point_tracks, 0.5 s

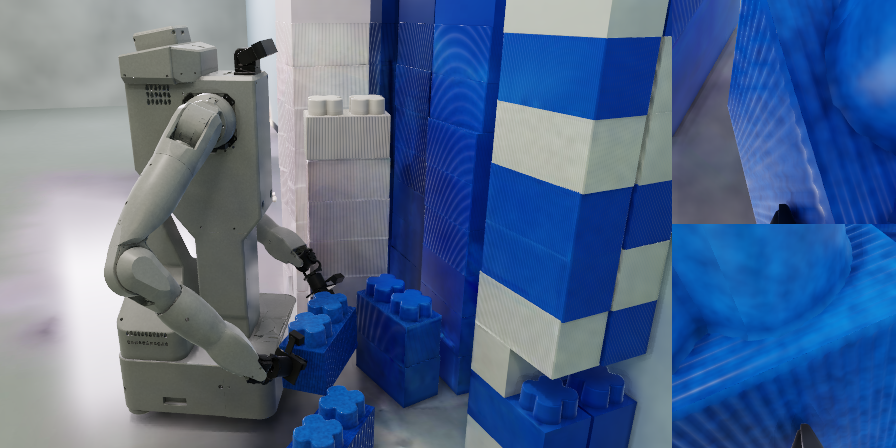R -96 419 1767, 56 13 82, 75 36 -56, 0. L -12 307 2052, 47 84 -26, -59 8 -80, 0. Camera 1268, 0 -94 -34
0: (278.3, 366.9, 1.669)
1: (301.6, 362.5, 1.773)
2: (306.4, 365.8, 1.762)
10: (316.8, 282.5, 2.083)
11: (330.9, 313.1, 2.044)
12: (334.4, 312.0, 2.060)

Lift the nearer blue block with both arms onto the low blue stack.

0: (309.3, 335.4, 1.639)
1: (323.0, 329.7, 1.754)
2: (328.9, 332.1, 1.746)
10: (307.6, 255.7, 2.058)
11: (323.7, 285.2, 2.019)
12: (326.8, 284.4, 2.036)
